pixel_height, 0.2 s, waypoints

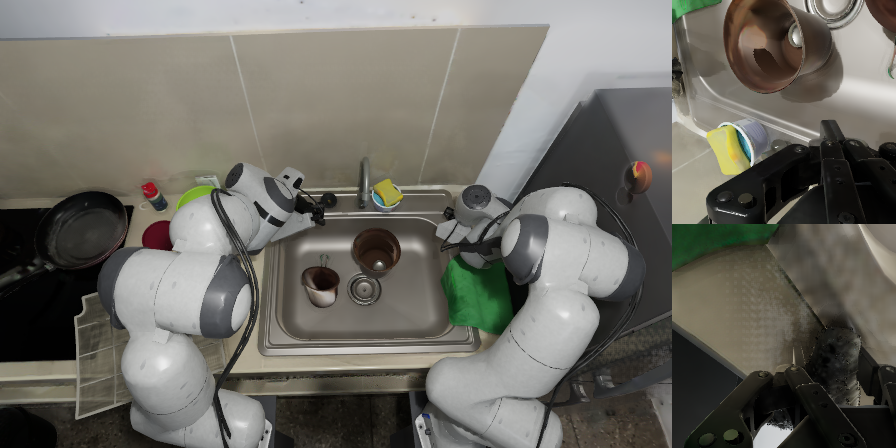R 409 1181 673, 18 94 29, -84 -1 55, 43. L -50 1052 617, 56 82 11, -82 57 -3, 1. Camera 1208, -1 87 50, 100 1 0

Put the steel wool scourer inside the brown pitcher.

R463226029499500500460 L313213157505504484499
